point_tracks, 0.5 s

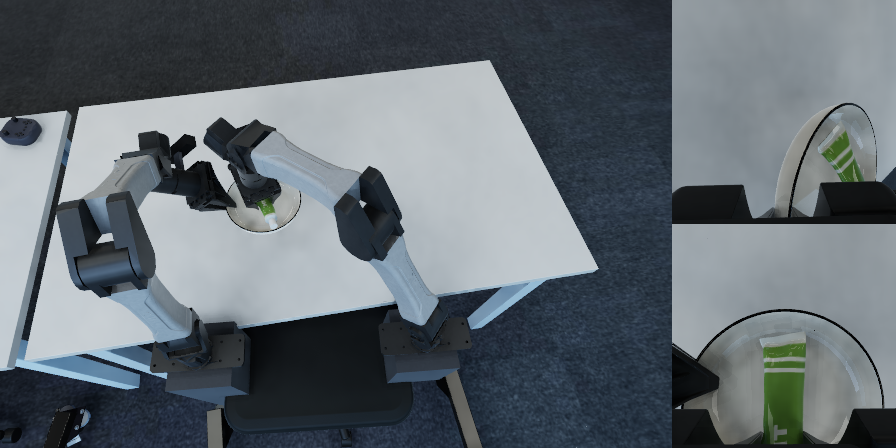R -168 -47 896, -14 17 98, 90 -39 20, 30. L -255 -43 924, 60 6 80, 76 -37 -54, 12. Camera 916, 0 -48 -88
0: (261.4, 190.7, 0.778)
1: (253.9, 208.1, 0.891)
2: (274.1, 199.9, 0.900)
10: (184.4, 200.9, 0.828)
11: (234.0, 203.6, 0.915)
12: (225.8, 208.9, 0.933)

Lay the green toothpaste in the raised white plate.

0: (263.8, 194.5, 0.794)
1: (257.9, 211.4, 0.906)
2: (274.9, 204.4, 0.915)
10: (184.4, 201.0, 0.828)
11: (232.4, 204.6, 0.919)
12: (227.3, 208.0, 0.929)
